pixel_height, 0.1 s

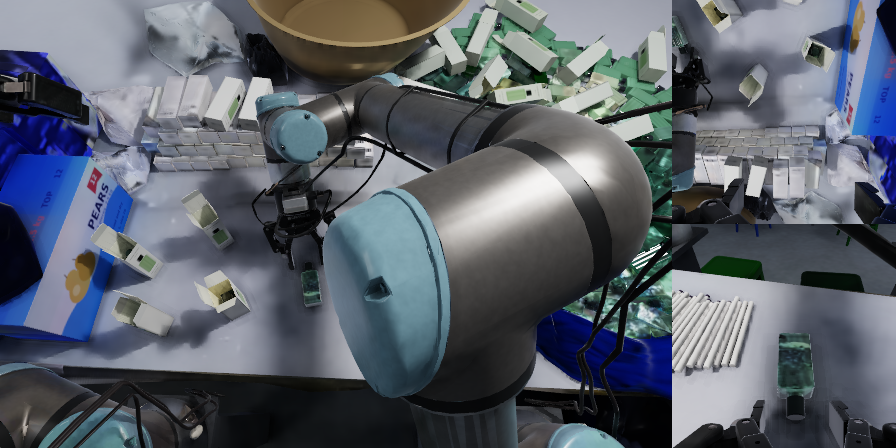R -73 735 265, 12 74 -66, -98 0 -17, 56. L -349 354 314, 2 90 44, -100 0 5, 88. Camera 756, -2 90 43, 100 2 0

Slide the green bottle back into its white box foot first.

R308262019500500500499
